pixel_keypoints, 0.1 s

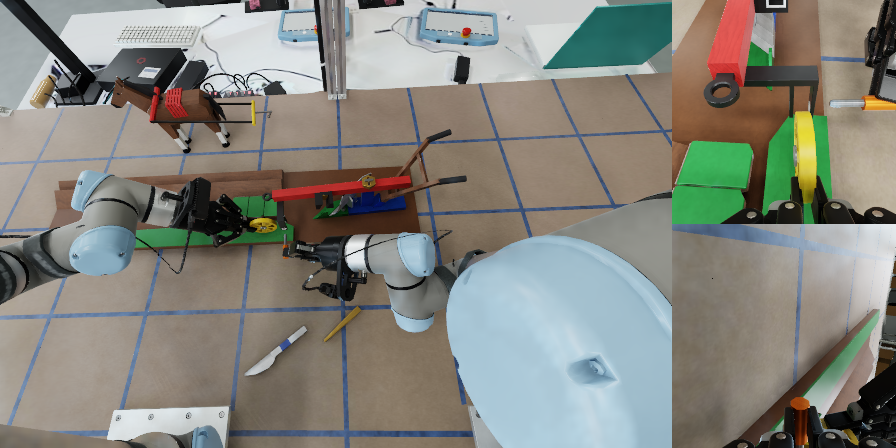R -109 68 666, -83 4 56, -54 -30 -79, 12. L -211 7 699, 74 21 64, 9 91 -41, 10. Camera 696, -5 -41 -91

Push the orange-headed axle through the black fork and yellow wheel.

R494542506457542498450540513 L366488500415510503416499497
